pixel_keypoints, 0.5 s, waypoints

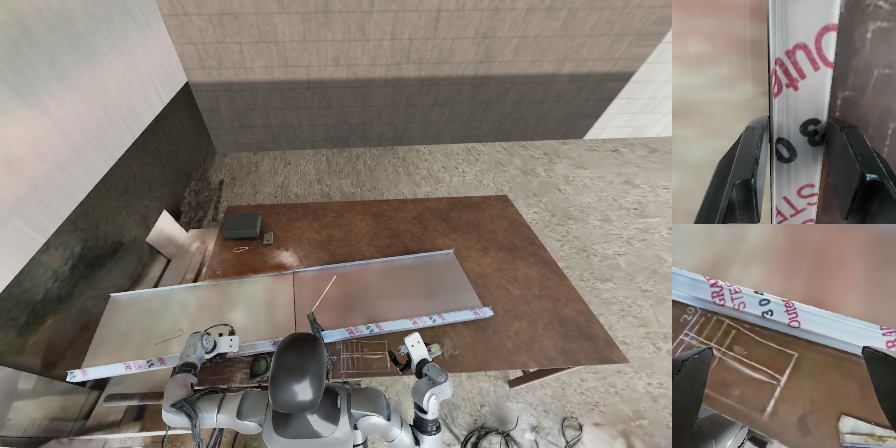R 206 386 810, -36 -13 93, 90 -32 30, 82. L -410 473 934, 14 59 79, 14 78 -61, 29. Camera 1052, 0 -66 -75

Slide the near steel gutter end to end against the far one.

R590717500 L375681504392695513393686494
